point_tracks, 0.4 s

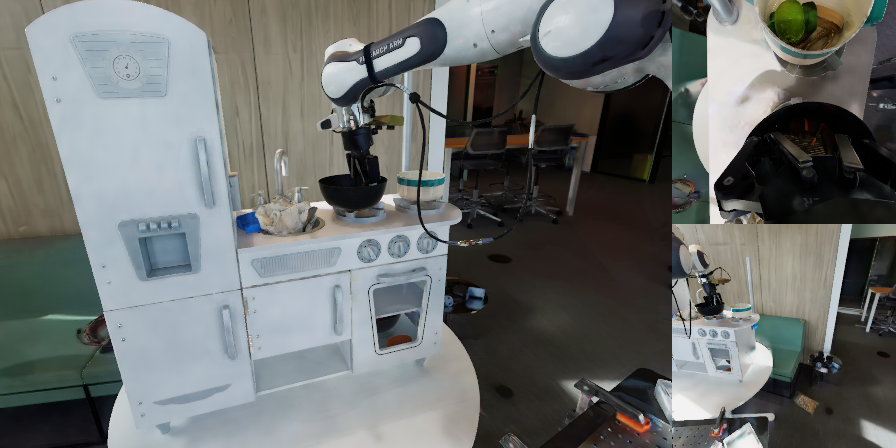R 80 -81 867, 21 91 35, 33 27 -90, 66. Camera 518, -3 -95 -31
0: (358.9, 145.3, 0.825)
1: (360.8, 189.1, 0.906)
2: (374.8, 195.4, 0.829)

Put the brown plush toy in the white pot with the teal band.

0: (361.1, 145.3, 0.820)
1: (362.4, 188.9, 0.902)
2: (376.3, 196.0, 0.825)
